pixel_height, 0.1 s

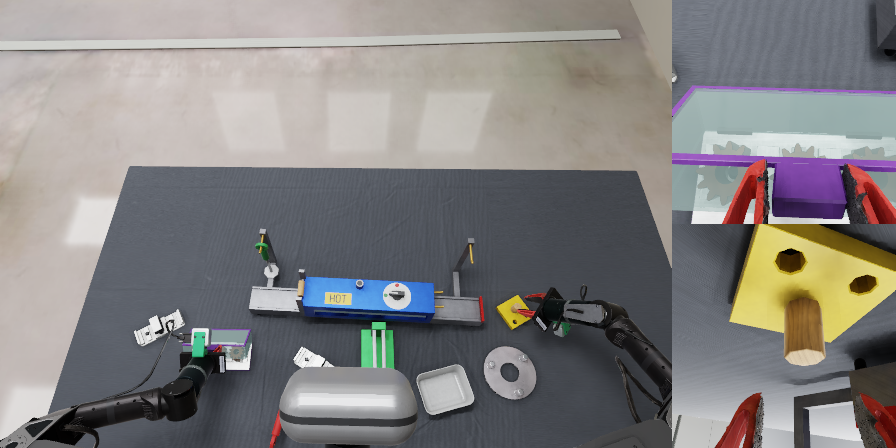R 485 1183 387, -44 82 37, -63 1 -77, 42. L -349 1156 266, 0 78 63, 100 1 -2, 30. Camera 1261, -2 88 48, 100 2 0

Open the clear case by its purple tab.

R524305078500500500501 L212344111497500500498
